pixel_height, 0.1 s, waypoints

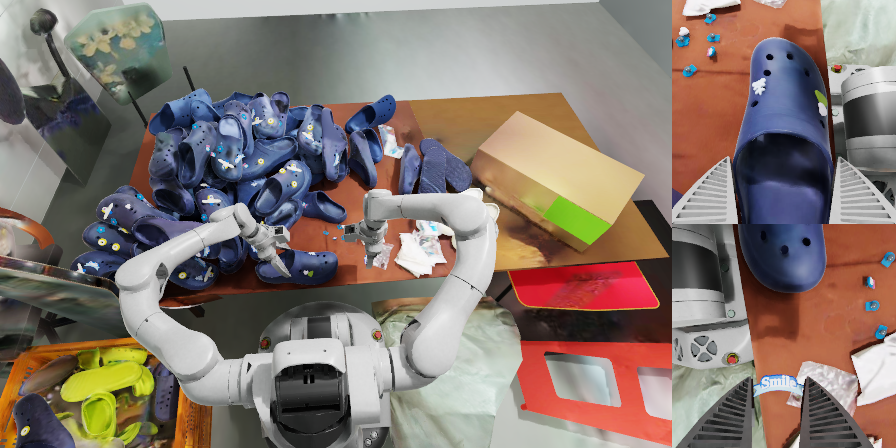R 115 1187 624, 0 100 0, 4 0 100, 54. L -192 1222 632, 38 93 1, 9 -3 -100, 105. Camera 1298, 0 84 55, 100 1 0

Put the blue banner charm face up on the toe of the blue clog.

R362254147500502500490 L288262076500500500493
